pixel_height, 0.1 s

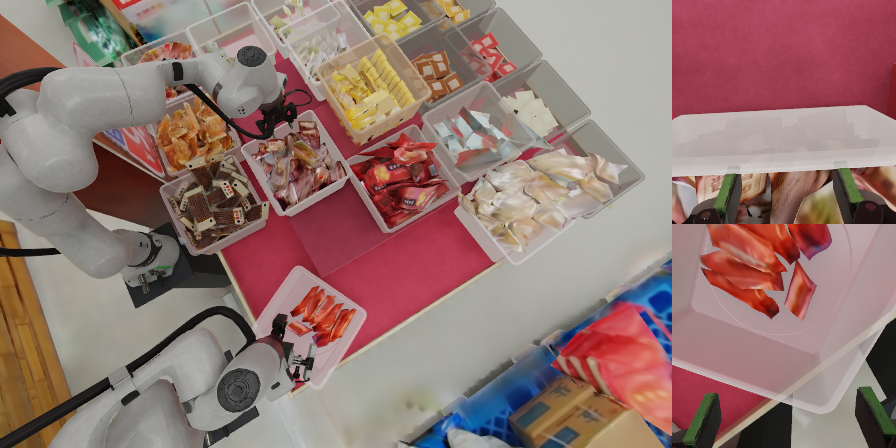R -171 872 -146, 1 100 8, -18 8 -98, 91. L -208 930 546, 1 100 0, 86 -1 51, 67. Camera 1072, -2 98 21, 100 2 0

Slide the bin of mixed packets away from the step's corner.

R280330162500518511500 L277120133502501503501
